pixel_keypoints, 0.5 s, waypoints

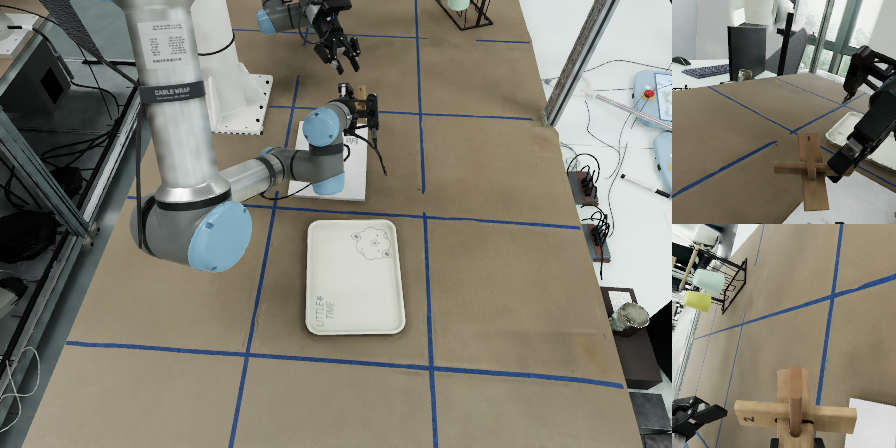R 48 -322 1275, 26 -37 89, 11 93 36, 28. L 36 -441 1335, 42 89 -17, -83 30 -46, 53. Camera 998, 0 -57 -82

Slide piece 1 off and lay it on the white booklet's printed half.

R509322513520304513520316506 L498227496506282498525276495
